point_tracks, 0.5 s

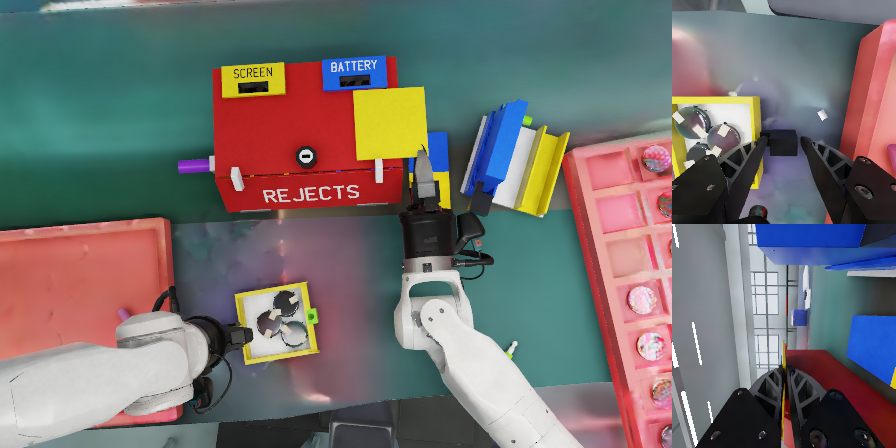R 120 -105 767, -6 -99 10, 5 10 99, 3. L -187 177 834, 5 10 99, -98 18 4, 43. Camera 868, -5 -9 -99
0: (422.8, 233.6, 0.755)
1: (417.7, 151.2, 0.756)
2: (416.2, 154.8, 0.778)
10: (195.9, 343.3, 0.714)
11: (201.0, 337.0, 0.835)
12: (239.0, 330.5, 0.832)

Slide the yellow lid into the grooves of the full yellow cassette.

0: (422.8, 233.6, 0.755)
1: (417.6, 151.4, 0.757)
2: (416.2, 154.6, 0.777)
10: (198.1, 342.0, 0.722)
11: (210.1, 334.2, 0.842)
12: (232.4, 330.4, 0.841)
